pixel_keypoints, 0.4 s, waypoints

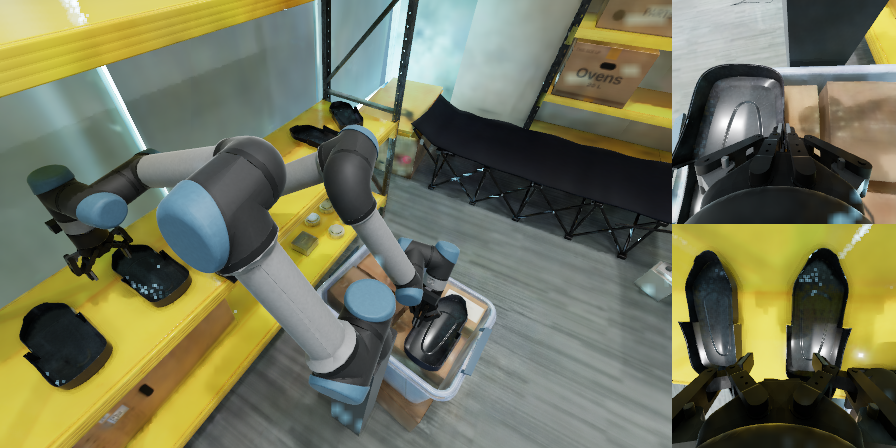R -611 114 852, -4 73 68, 51 -57 64, 85. L 283 341 1092, -25 90 35, -76 -41 50, 4. Camera 848, 0 -69 -72

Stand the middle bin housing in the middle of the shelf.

R255516499257584497296542502 L592605504578645502581648507
